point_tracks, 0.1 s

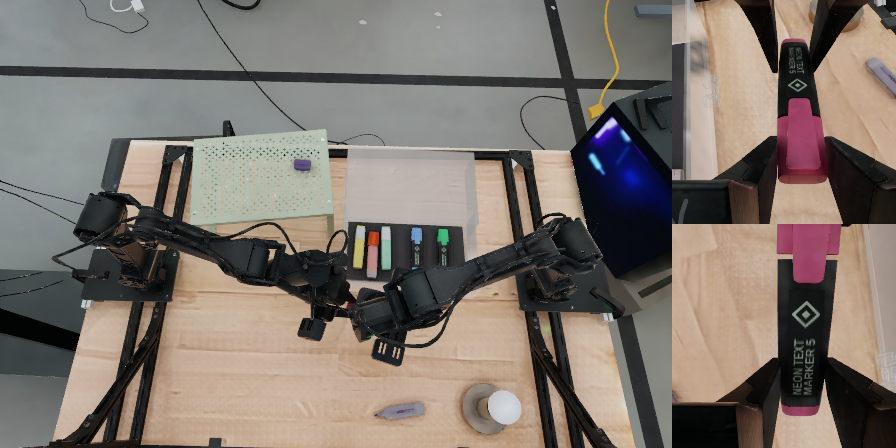R 108 199 896, -12 35 93, 30 -88 37, 23. L 31 174 899, 75 48 46, -31 87 -40, 25. Camera 1032, -1 -40 -91
0: (404.5, 311.6, 0.785)
1: (386.2, 331.6, 0.888)
2: (391.6, 311.2, 0.904)
10: (305.4, 284.7, 0.844)
11: (347.8, 319.2, 0.890)
12: (354.2, 298.6, 0.908)

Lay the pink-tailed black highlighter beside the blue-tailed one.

0: (404.9, 311.2, 0.784)
1: (386.8, 325.5, 0.892)
2: (389.3, 316.1, 0.899)
10: (311.6, 286.9, 0.844)
11: (355.6, 315.3, 0.895)
12: (358.4, 306.1, 0.903)
